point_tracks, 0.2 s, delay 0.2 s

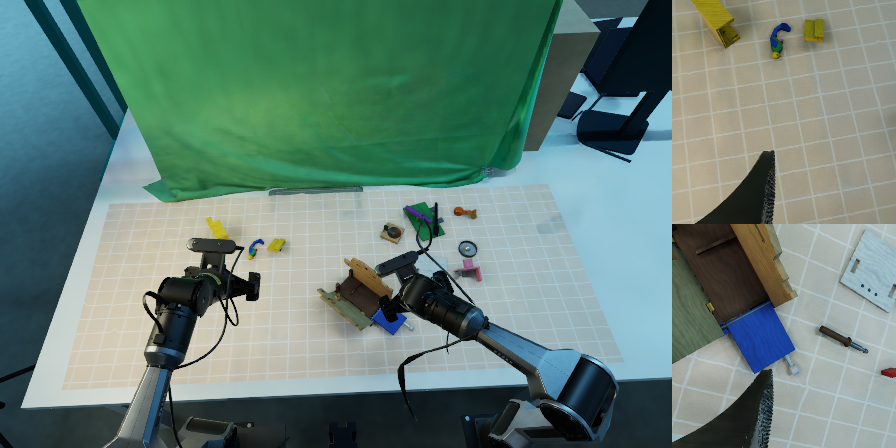R 171 159 916, 11 17 98, 91 -42 -3, 99. L -217 115 862, 8 1 100, 99 9 -8, 97. Camera 1027, -2 -56 -83
0: (418.0, 295.8, 0.799)
1: (389.0, 307.1, 0.918)
2: (438.2, 284.5, 0.914)
10: (209.5, 287.6, 0.742)
11: (259.0, 282.2, 0.857)
12: (204.4, 276.8, 0.866)

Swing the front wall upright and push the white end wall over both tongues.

0: (431.4, 264.3, 0.846)
1: (397.8, 281.2, 0.959)
2: (448.9, 273.0, 0.958)
10: (209.5, 287.4, 0.742)
11: (259.2, 282.1, 0.857)
12: (204.3, 276.7, 0.866)
